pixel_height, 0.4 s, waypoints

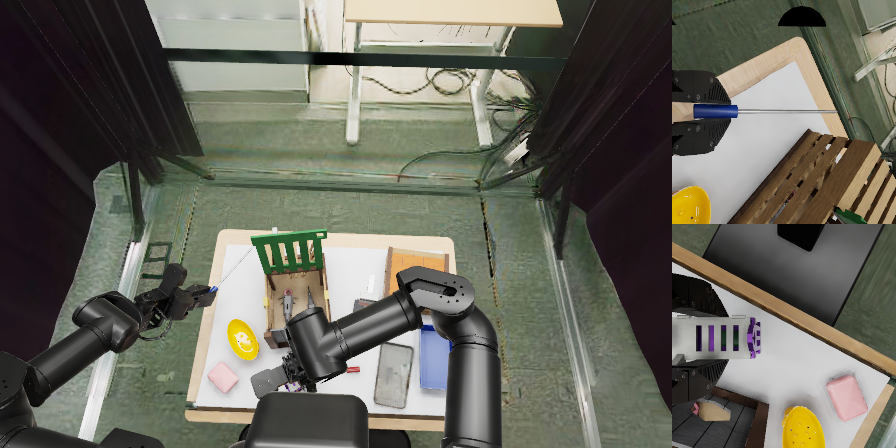R -87 1151 167, -9 100 -4, -44 0 90, 45. L -376 1207 407, 32 83 46, 81 1 -58, 17. Camera 1292, 0 88 47, 100 0 0

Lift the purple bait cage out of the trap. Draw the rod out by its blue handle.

R306380091500498499455 L218295056498491500483
